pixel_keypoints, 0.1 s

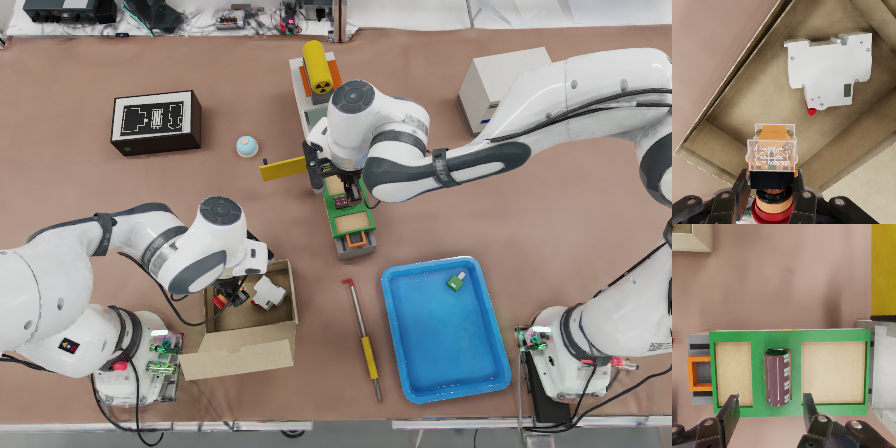R 31 -85 967, 2 34 94, -24 -91 34, 53. L -264 174 950, -20 56 80, 76 61 -24, 34. Camera 1053, -1 -35 -94

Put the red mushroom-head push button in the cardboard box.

R512421533515473531508438528 L392577533395614534390605525
